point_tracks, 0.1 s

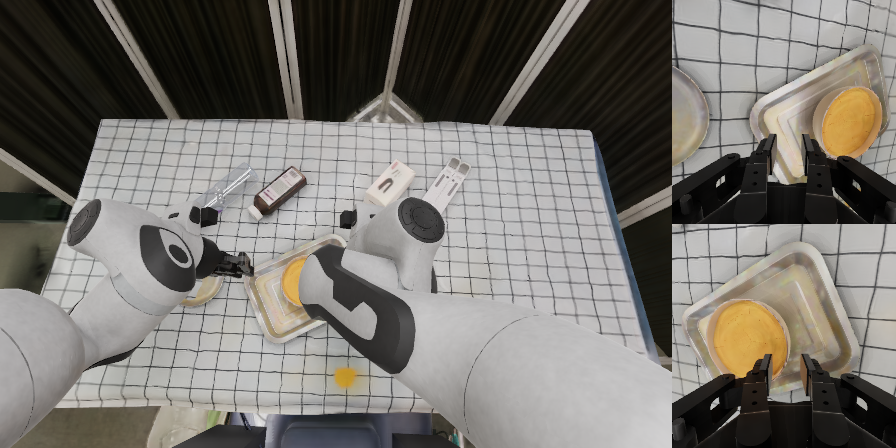R 8 107 765, -32 35 88, 95 12 29, 27. L -197 98 760, 40 31 86, 91 -17 -37, 24. Camera 863, 1 -37 -93
0: (361.6, 260.4, 0.658)
1: (329.3, 274.4, 0.758)
2: (350.4, 276.1, 0.771)
10: (199.0, 258.0, 0.657)
11: (249.9, 269.9, 0.752)
12: (232.4, 272.5, 0.768)

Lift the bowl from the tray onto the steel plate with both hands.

0: (361.6, 260.4, 0.658)
1: (329.1, 274.4, 0.758)
2: (350.5, 276.1, 0.771)
10: (218.3, 259.5, 0.652)
11: (263.8, 273.3, 0.751)
12: (245.1, 275.3, 0.765)
